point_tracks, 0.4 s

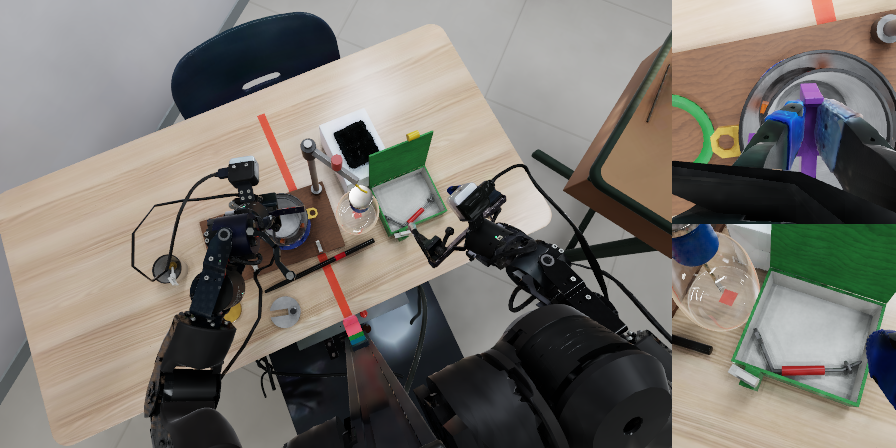R 173 -25 598, -52 -45 72, 74 -65 13, 92. L -133 -37 642, 3 -28 96, 99 -14 -7, 8. Camera 770, 0 -20 -98
0: (491.1, 243.0, 0.511)
1: (410.8, 230.6, 0.590)
2: (455.1, 189.8, 0.605)
10: (249.2, 221.6, 0.527)
11: (273.4, 203.4, 0.641)
12: (259.4, 205.4, 0.643)

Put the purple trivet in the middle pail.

0: (491.1, 242.9, 0.511)
1: (410.5, 230.8, 0.590)
2: (455.3, 189.6, 0.605)
10: (258.2, 225.3, 0.538)
11: (279.2, 206.1, 0.651)
12: (269.2, 207.3, 0.653)
